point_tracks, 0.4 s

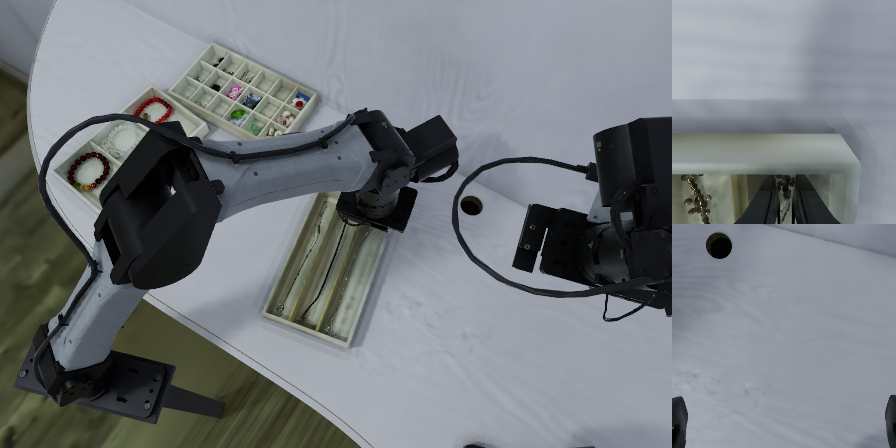R 263 36 553, 12 8 99, 95 27 -13, 98. L 62 -11 783, 5 27 96, 93 33 -14, 10. Camera 736, 0 -40 -92
0: (621.2, 254.5, 0.434)
1: (519.3, 241.6, 0.561)
2: (627.0, 271.6, 0.545)
10: (377.5, 191.7, 0.667)
11: (384.1, 220.3, 0.780)
12: (366.2, 214.2, 0.785)

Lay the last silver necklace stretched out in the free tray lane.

0: (621.3, 254.7, 0.434)
1: (519.1, 241.5, 0.561)
2: (627.1, 271.6, 0.545)
10: (377.6, 191.7, 0.667)
11: (388.0, 221.8, 0.780)
12: (361.2, 212.5, 0.786)
